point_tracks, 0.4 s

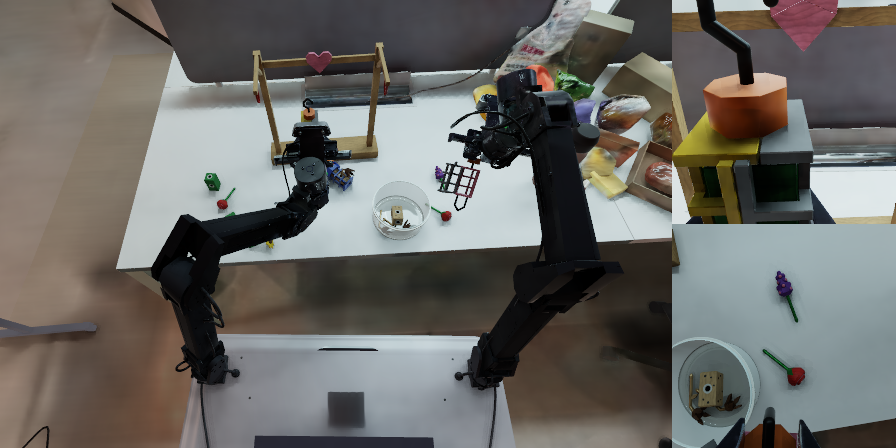R 304 -147 762, -2 7 100, 98 22 1, 25. L -58 -216 820, -8 -88 46, 100 -8 2, 38. Camera 865, -1 -48 -87
0: (503.3, 139.5, 0.643)
1: (465.7, 154.2, 0.762)
2: (485.7, 158.7, 0.763)
10: (313.9, 173.8, 0.765)
11: (323.6, 131.0, 0.821)
12: (299.0, 132.8, 0.820)

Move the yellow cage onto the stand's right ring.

0: (503.3, 139.5, 0.643)
1: (471.4, 155.5, 0.762)
2: (480.3, 157.5, 0.763)
10: (341.3, 165.5, 0.776)
11: (340.4, 124.7, 0.832)
12: (332.0, 125.4, 0.832)
